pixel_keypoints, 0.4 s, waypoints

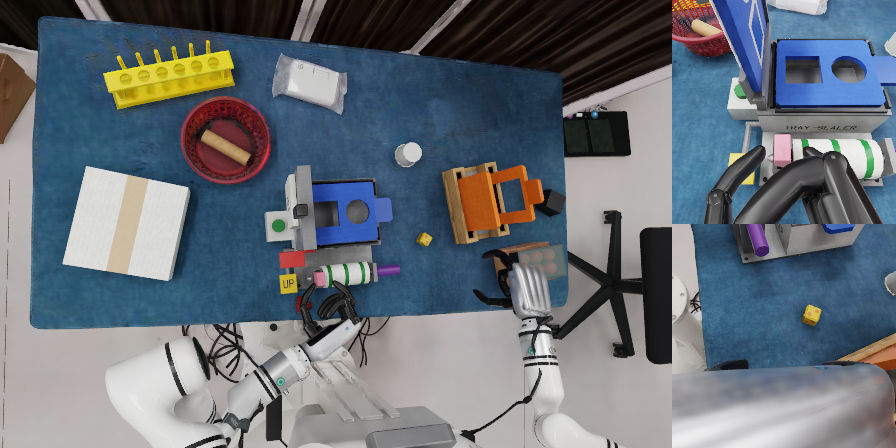R 307 108 941, -72 -18 66, 24 -97 -1, 66, tips -15 86 131, -28 140 148, -26 72 85, -38 80 64, -56 81 57. L -22 115 840, -24 -66 71, 96 -7 26, 32, tips 24 95 113, 48 126 137, 41 79 83, 54 82 67, 68 86 54. Camera 949, 25 -6 -97

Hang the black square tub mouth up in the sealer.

R770540495707563508717504529t500501499 L504672500503589501474594499i500500500m500500500l500500500
